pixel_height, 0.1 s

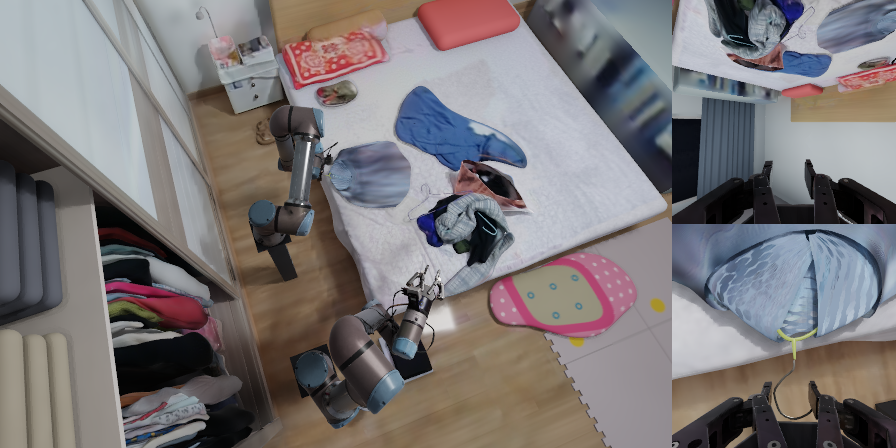R -103 1944 1105, 0 100 0, 12 0 -99, 45. L 350 1313 354, 42 7 91, -91 0 42, 39. Camera 1977, 0 93 38, 100 0 0

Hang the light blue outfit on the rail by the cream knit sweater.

R322170104500500500461 L432271664500500500499
